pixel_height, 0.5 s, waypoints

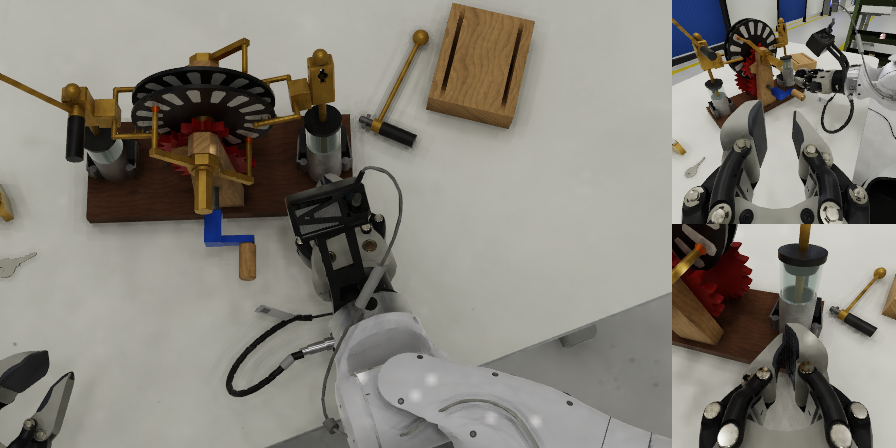R -11 874 324, -28 26 92, 96 0 29, 0. L -228 756 125, 62 -4 79, 79 0 -62, 25. Camera 925, 0 95 31, 100 0 0

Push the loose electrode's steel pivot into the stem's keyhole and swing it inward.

R326177051502500499500 L050373169500500500501
